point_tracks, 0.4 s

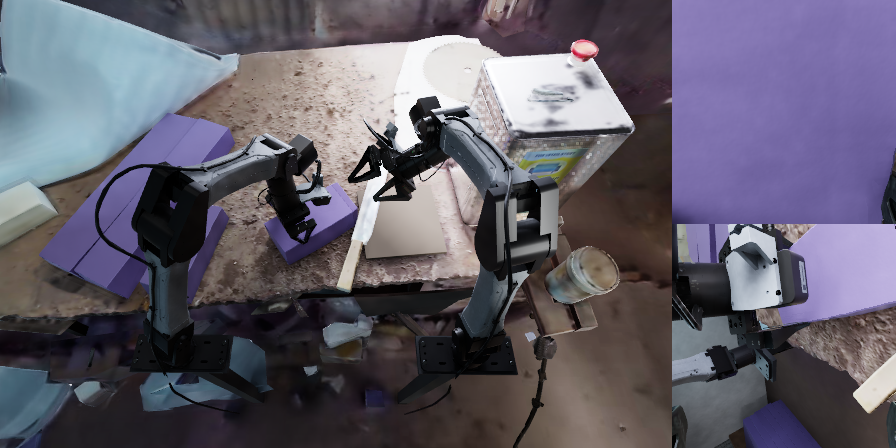R 66 -80 833, -80 41 44, 59 34 74, 98. L -101 4 946, 11 60 80, 51 66 -56, 97. Camera 885, -1 -49 -87
0: (416.2, 160.0, 0.780)
1: (351.6, 175.2, 0.790)
2: (380.4, 197.7, 0.876)
10: (284.2, 193.1, 0.851)
11: (305.8, 241.8, 0.913)
12: (284.4, 210.3, 0.979)

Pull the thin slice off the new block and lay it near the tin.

0: (416.2, 160.2, 0.780)
1: (351.5, 175.3, 0.790)
2: (380.5, 197.9, 0.877)
10: (284.5, 195.4, 0.851)
11: (306.5, 241.6, 0.922)
12: (284.5, 208.3, 0.981)
